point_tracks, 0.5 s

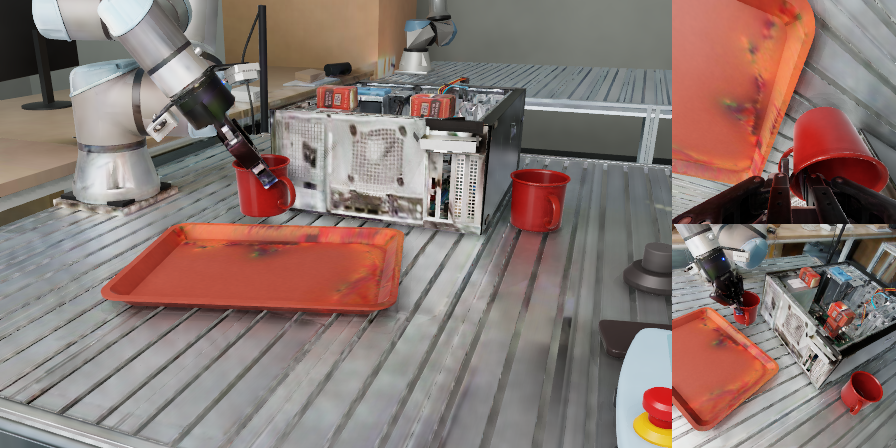R -107 -74 978, 58 73 37, -20 -31 93, 14. Camera 352, 0 -94 -34
0: (214.5, 112.7, 0.933)
1: (266.8, 178.1, 0.962)
2: (264.6, 172.7, 0.993)

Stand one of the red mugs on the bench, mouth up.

0: (216.9, 122.3, 0.943)
1: (267.5, 186.6, 0.975)
2: (266.5, 183.3, 0.994)
